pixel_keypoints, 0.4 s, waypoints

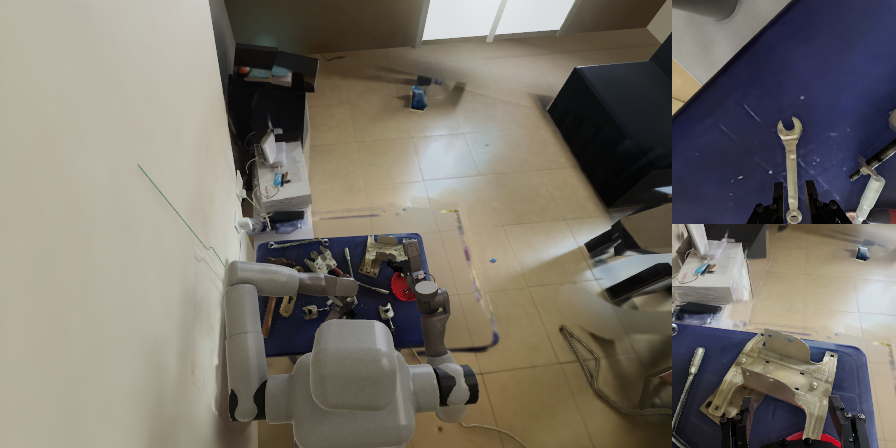R 237 126 1317, -17 -38 91, 97 -20 10, 70. L 33 341 1328, 1 51 86, -83 -48 30, 20. Camera 1348, -2 -51 -86

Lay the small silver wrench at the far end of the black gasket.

L509625515506637511511641516
